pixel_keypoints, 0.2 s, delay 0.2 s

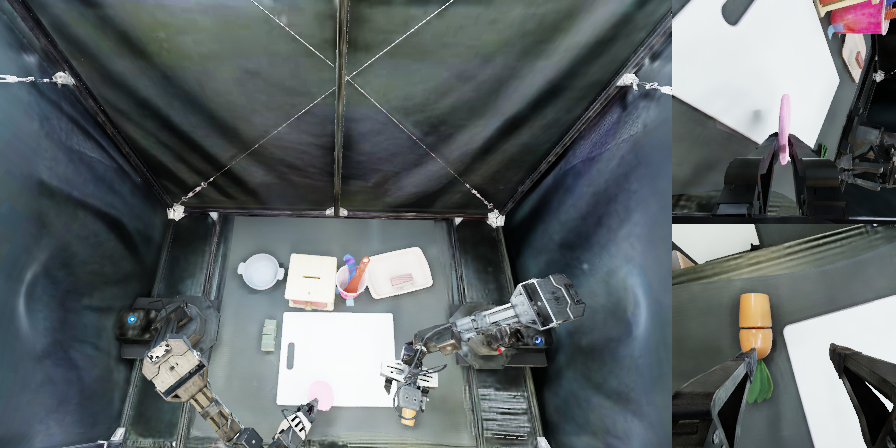R 183 476 1026, -14 84 52, -97 -22 9, 61. L -60 497 1018, 53 -20 82, 50 -71 -50, 7. Camera 1221, 1 -45 -89

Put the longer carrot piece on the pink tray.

R591718506594767501563754503 L449736469475695481472702476
